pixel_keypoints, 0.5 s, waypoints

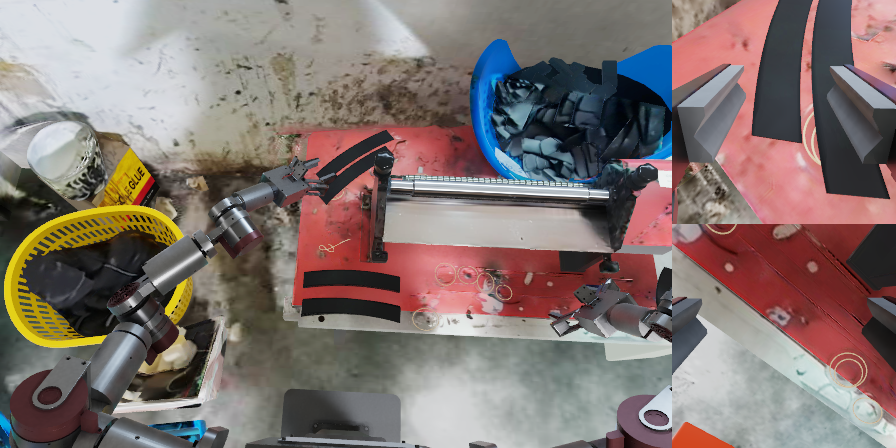R 504 171 1121, 1 4 100, 79 -61 1, 82. L -32 -139 1334, 58 -31 75, 70 67 -25, 48. Camera 1250, 0 -35 -94

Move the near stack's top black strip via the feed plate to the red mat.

R758628500 L440442452484439455462408457
